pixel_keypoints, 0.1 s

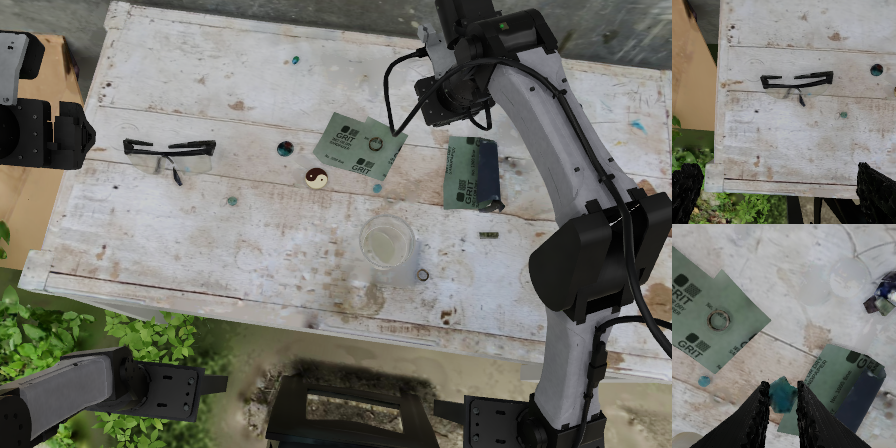R 161 -176 772, -9 8 99, 95 -29 11, 19. L -328 -103 556, 3 -16 99, 100 9 -2, 94. Camera 806, 1 -30 -95

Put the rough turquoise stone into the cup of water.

R610362432576411440595397442 L138359500
